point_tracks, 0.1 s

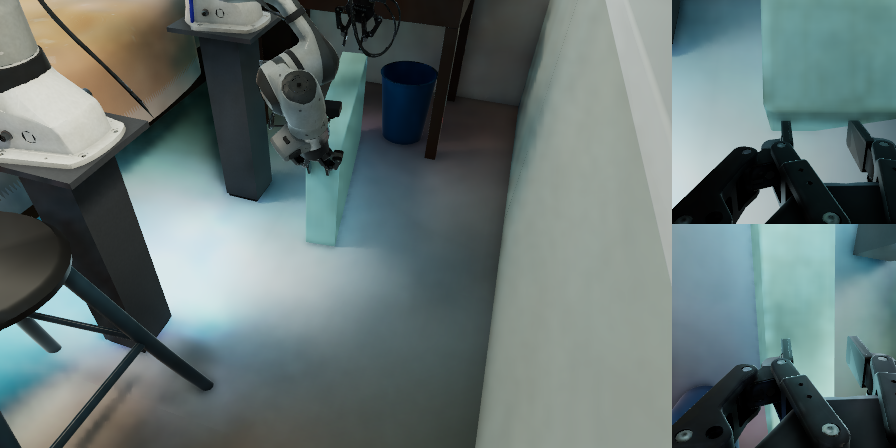R 49 -529 1410, -20 80 57, -97 -25 1, 44. L -45 -140 1238, 8 36 93, 98 14 -14, 44. Camera 1011, 1 -74 -67
0: (362.0, 0.8, 1.342)
1: (363.0, 46.8, 1.410)
2: (342.1, 41.4, 1.411)
10: (312.9, 145.7, 1.127)
11: (330.8, 171.3, 1.233)
12: (306.6, 168.2, 1.242)

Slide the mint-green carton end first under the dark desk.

0: (361.6, 0.5, 1.341)
1: (362.5, 46.6, 1.409)
2: (341.5, 41.1, 1.409)
10: (315.4, 141.2, 1.146)
11: (332.8, 166.5, 1.253)
12: (309.0, 163.5, 1.262)
